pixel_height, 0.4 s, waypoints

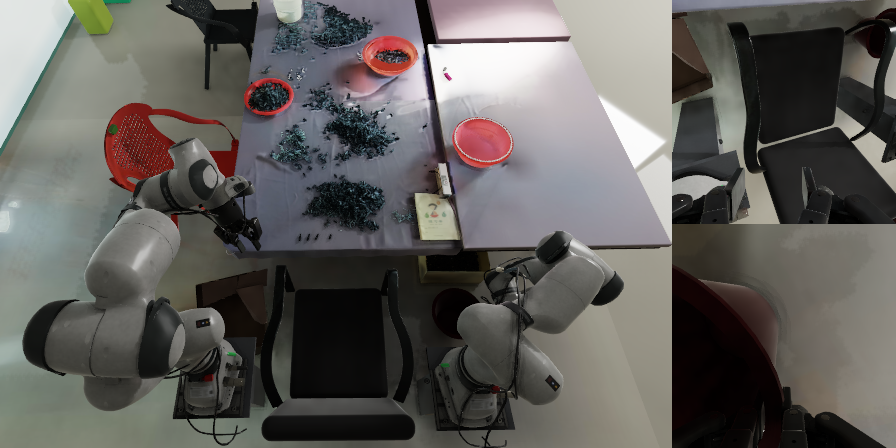R 587 1606 374, -37 92 -11, 79 25 -56, 16. L -267 985 462, 33 86 -40, 93 -37 -3, 52. Camera 1756, -1 88 48, 100 1 0

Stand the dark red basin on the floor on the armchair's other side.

R477328143499499500484 L250248771500500500501
